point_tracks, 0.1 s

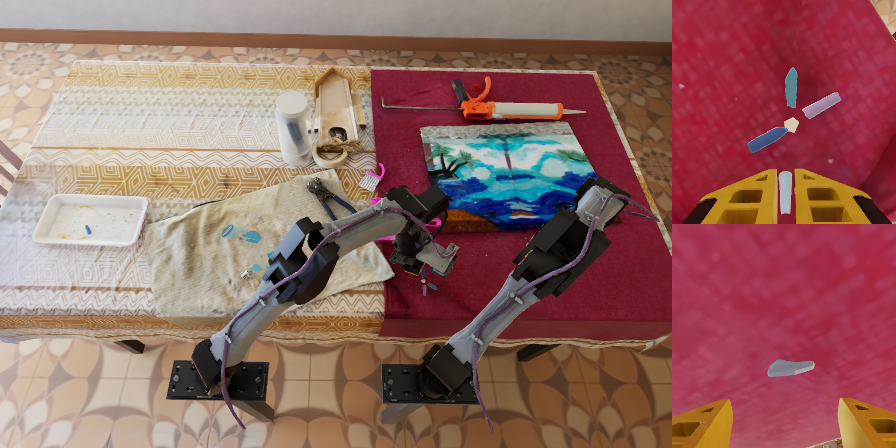R 508 96 1011, -14 64 76, 79 53 -30, 51. L 199 104 989, 32 63 71, -55 73 -41, 4. Camera 955, 1 -50 -87
0: (569.9, 232.6, 0.920)
1: (528.7, 255.0, 1.021)
2: (555.7, 271.0, 1.000)
10: (408.7, 237.1, 0.904)
11: (415.9, 271.2, 0.984)
12: (420.6, 263.4, 0.994)

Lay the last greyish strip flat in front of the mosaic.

0: (570.0, 232.6, 0.920)
1: (528.7, 255.0, 1.021)
2: (555.7, 271.0, 1.000)
10: (408.7, 237.1, 0.904)
11: (416.4, 270.6, 0.985)
12: (420.3, 264.1, 0.993)
